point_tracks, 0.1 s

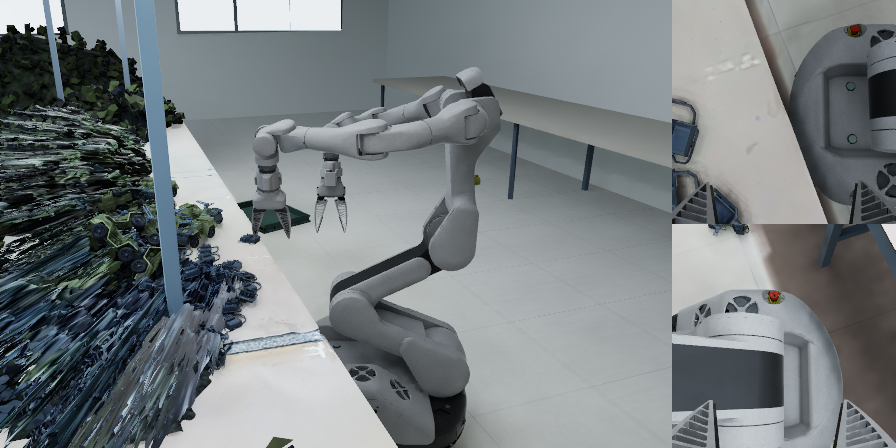R -18 18 2116, 0 100 2, -100 0 1, 86. L -208 34 1939, 0 84 54, 100 0 1, 98. Base. Camera 839, 0 -94 -34
0: (331.0, 195.2, 2.114)
1: (345.9, 229.1, 2.116)
2: (316.0, 229.0, 2.117)
10: (269.9, 202.8, 1.873)
11: (290.3, 234.4, 1.939)
12: (253.8, 234.6, 1.938)
base: (0.000, 0.000, 0.000)

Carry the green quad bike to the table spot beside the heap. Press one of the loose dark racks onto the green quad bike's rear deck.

0: (331.0, 195.2, 2.114)
1: (345.9, 229.1, 2.116)
2: (316.1, 229.1, 2.117)
10: (269.9, 202.8, 1.873)
11: (290.2, 234.5, 1.939)
12: (253.9, 234.6, 1.938)
base: (0.010, 0.000, -0.011)
